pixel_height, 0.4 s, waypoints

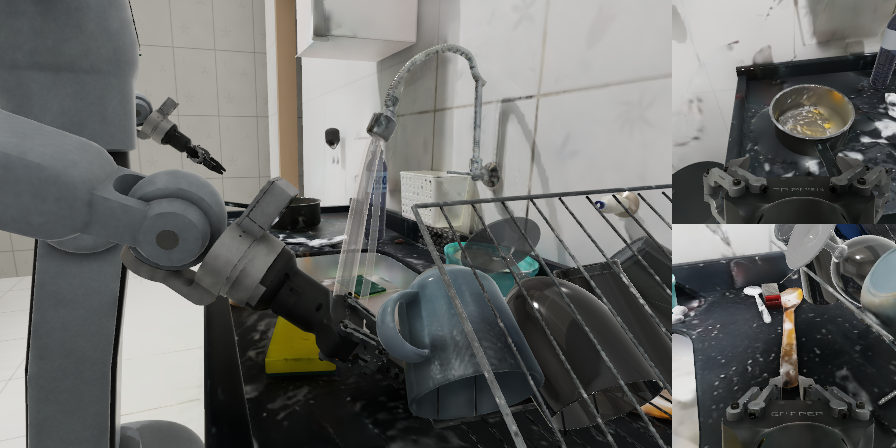R 87 235 358, 83 56 -7, -9 0 -100, 20. L -330 86 1169, 79 60 17, 20 2 -98, 102. Camera 245, 0 20 98, 100 0 0

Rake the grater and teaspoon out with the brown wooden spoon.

R408353010500502500480
